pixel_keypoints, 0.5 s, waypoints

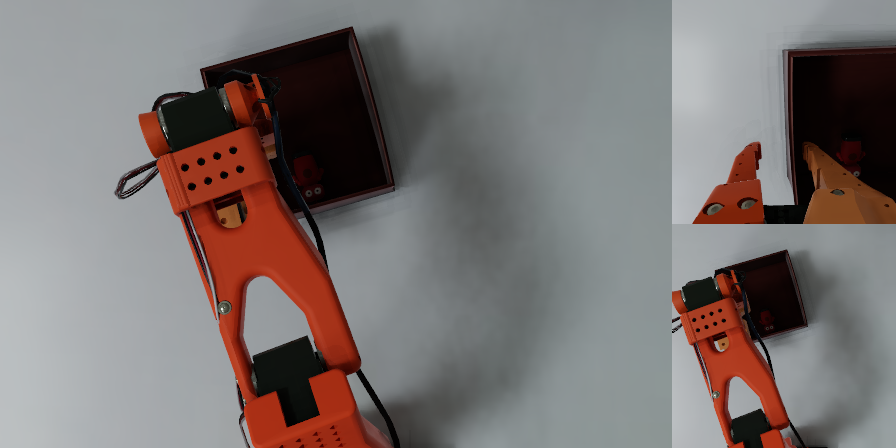R -83 -46 529, -5 3 100, 97 -25 6, 29. Camera 577, 4 -3 -100

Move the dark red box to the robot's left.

R349363507361407507388396504
